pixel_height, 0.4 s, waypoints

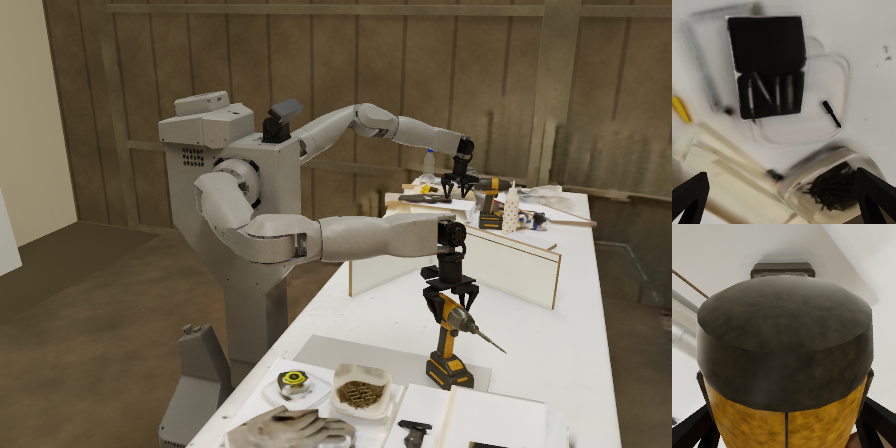R 286 713 1298, 6 99 -13, 91 0 42, 78. L 500 740 2370, -11 99 -6, -86 -13 -49, 89. Base. Camera 920, 0 34 94, 100 0 0

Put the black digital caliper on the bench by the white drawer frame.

R453289281500502499502 L455196180500500500500
